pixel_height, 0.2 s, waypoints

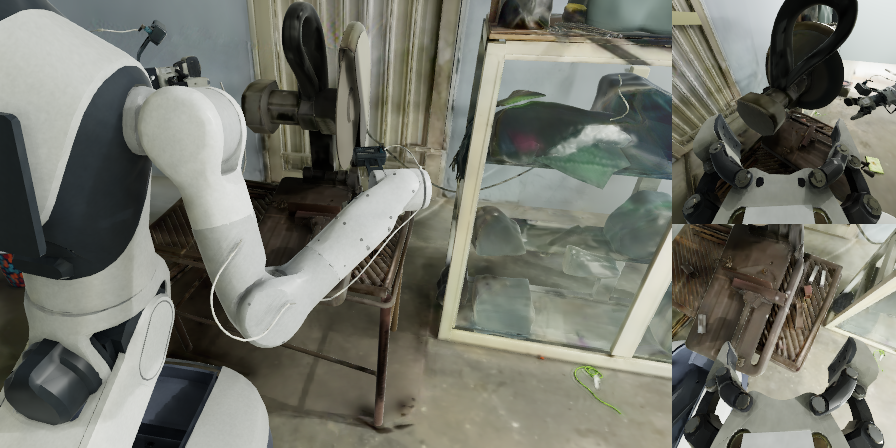R 78 537 894, -13 59 79, 99 1 16, 126. L -306 282 1081, 93 -3 36, 36 2 -93, 126. Camera 749, 0 55 84, 100 1 0

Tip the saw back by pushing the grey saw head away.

L211056523513525496500
